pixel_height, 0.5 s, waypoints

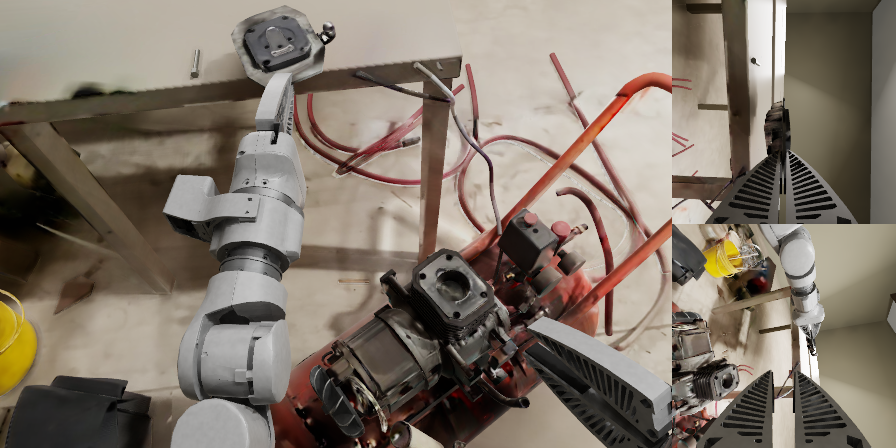R 135 488 152, -57 29 77, -1 -94 34, 26. L -108 481 473, 7 6 100, -2 -100 6, 4. Camera 1353, -8 86 50, 100 10 0

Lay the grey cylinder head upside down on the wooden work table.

R546346865500500500502 L276058863503497502496
